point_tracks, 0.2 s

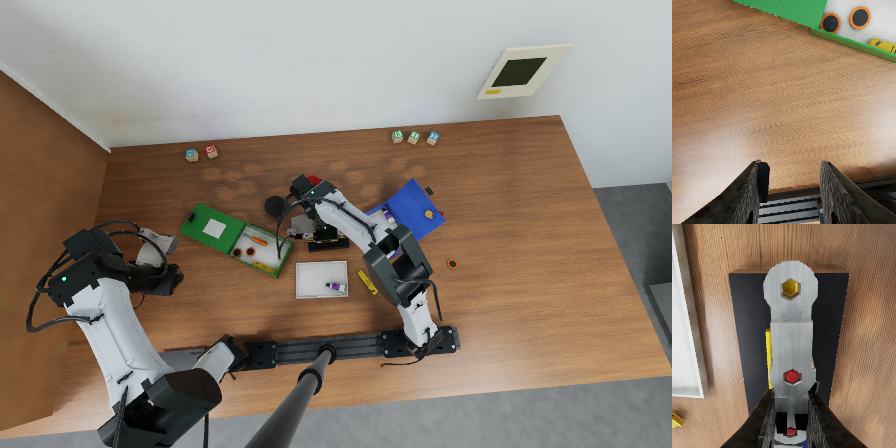R -32 26 868, 2 34 94, -10 -93 34, 19. L -395 128 682, 2 15 99, 99 11 -4, 36. Camera 896, -1 -34 -94
0: (323.0, 218.4, 0.755)
1: (326.0, 238.6, 0.861)
2: (324.9, 226.5, 0.874)
10: (137.1, 278.7, 0.564)
11: (184.0, 278.1, 0.681)
12: (161.8, 275.3, 0.683)

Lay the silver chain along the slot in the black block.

0: (322.1, 219.8, 0.762)
1: (324.8, 238.8, 0.869)
2: (323.7, 228.5, 0.880)
10: (137.2, 278.7, 0.564)
11: (184.2, 278.1, 0.681)
12: (161.6, 275.3, 0.683)
